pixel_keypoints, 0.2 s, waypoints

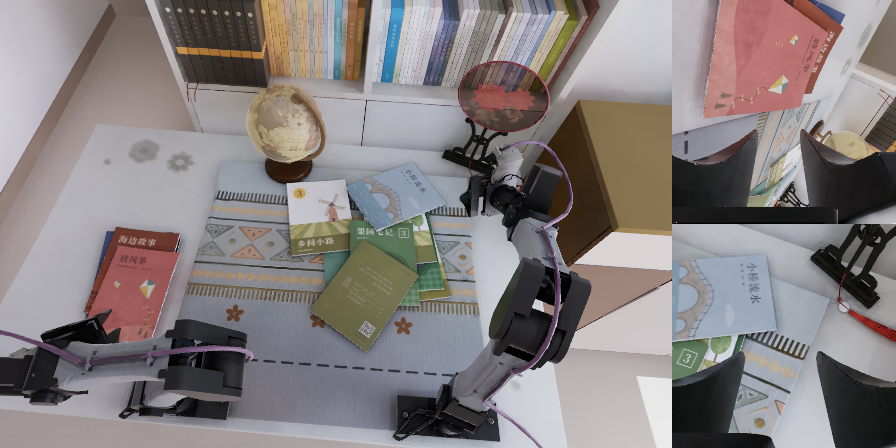R 338 -74 1001, -30 -48 82, 94 -27 19, 70. L -460 201 838, -28 -22 93, -25 -92 -29, 41. Camera 966, 2 -50 -87

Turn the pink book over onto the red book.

R671489500622462499656446501 L258694500267627499281669501
